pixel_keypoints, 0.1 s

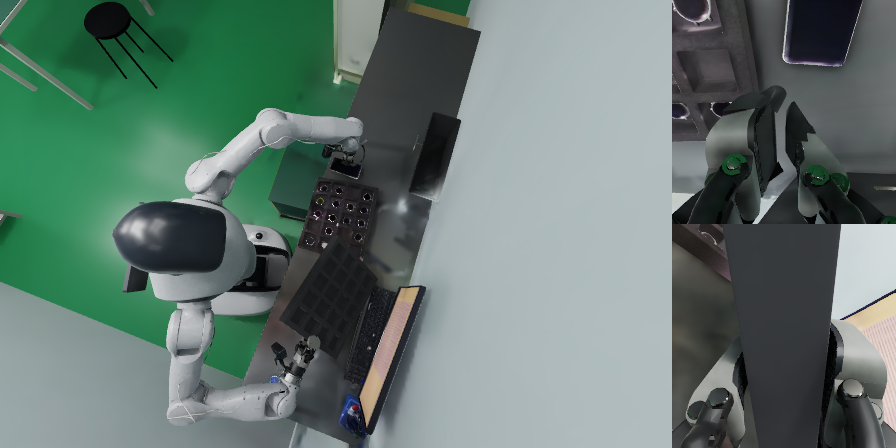R -95 439 1061, 42 -86 29, 62 4 -78, 39. L 62 -300 1302, 0 24 97, 25 -94 23, 0. Camera 1373, 0 -23 -97

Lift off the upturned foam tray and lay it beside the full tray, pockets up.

R460717524473670511475672539 L514389500513405500512411500
